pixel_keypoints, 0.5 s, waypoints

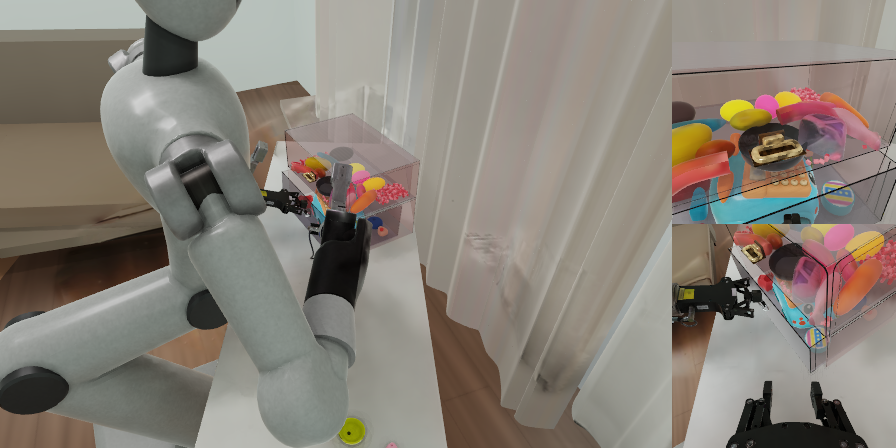R -22 16 1157, -9 -1 100, 98 17 9, 40. L -91 -56 1361, 93 15 32, 18 59 -79, 0. Camera 902, 1 -79 -62

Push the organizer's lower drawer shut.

R495512500480507500502512500 L433457507475469507474463507
